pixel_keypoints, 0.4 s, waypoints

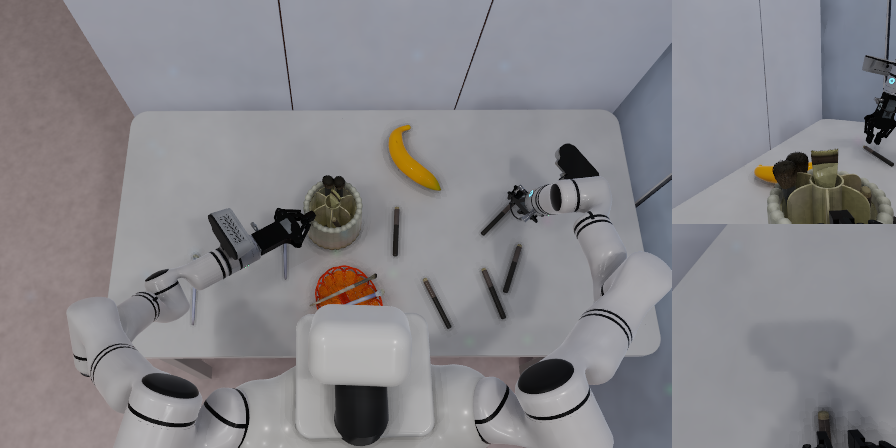R 409 -41 1335, 0 4 100, 68 73 -3, 20. L -51 -17 1227, 79 -43 43, 57 77 -29, 0. Camera 1269, 0 -35 -94

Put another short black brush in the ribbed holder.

R693466518670465516680480517 L427526499478493500473482500
